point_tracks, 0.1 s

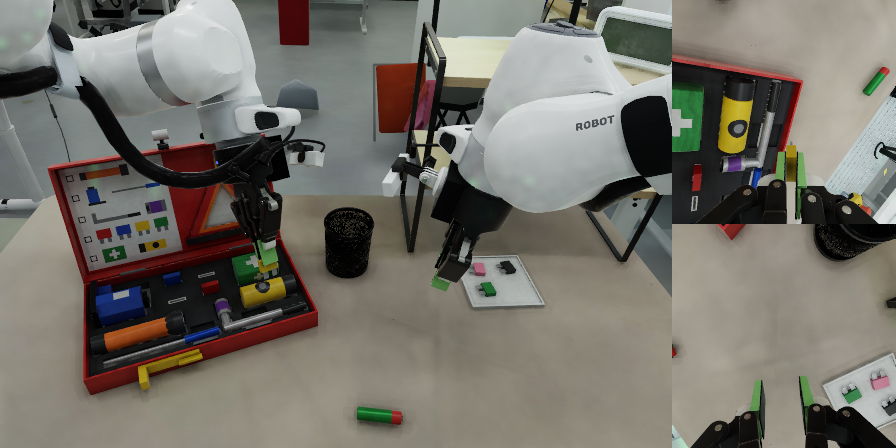R 154 71 668, -19 74 65, 30 -59 75, 36. L -103 45 676, 19 95 23, 57 8 -82, 8. Camera 582, 3 -79 -61
0: (476.2, 210.4, 0.590)
1: (441.3, 287.3, 0.647)
2: (446.3, 261.0, 0.689)
10: (244.8, 174.2, 0.649)
11: (268.9, 256.7, 0.665)
12: (260.2, 254.0, 0.688)

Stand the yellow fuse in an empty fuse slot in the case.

0: (478.9, 208.7, 0.615)
1: (451.0, 285.0, 0.670)
2: (452.1, 259.1, 0.713)
10: (234.4, 176.3, 0.655)
11: (253.9, 256.5, 0.685)
12: (248.6, 253.2, 0.701)
